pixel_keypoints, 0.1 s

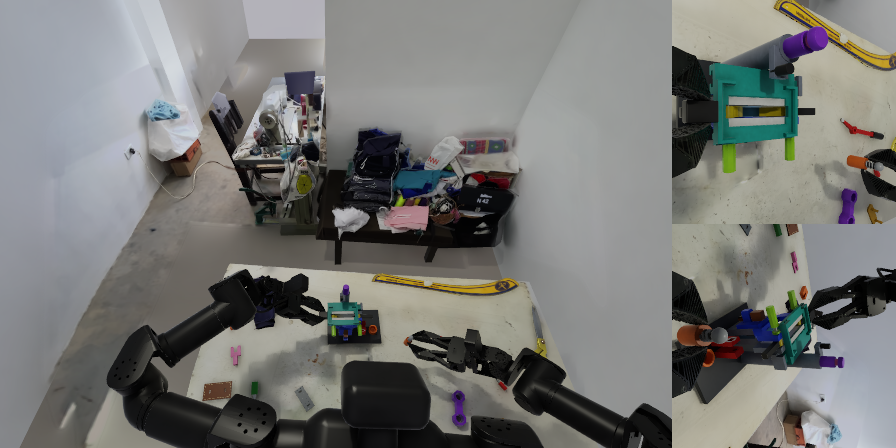R 234 365 1037, -83 -7 55, 44 -69 58, 19. L -45 297 1088, 70 44 57, 2 78 -63, 20. Camera 1182, 1 -63 -77

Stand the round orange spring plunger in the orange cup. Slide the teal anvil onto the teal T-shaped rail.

R614691500574679506576671495 L460619500488639506488631495
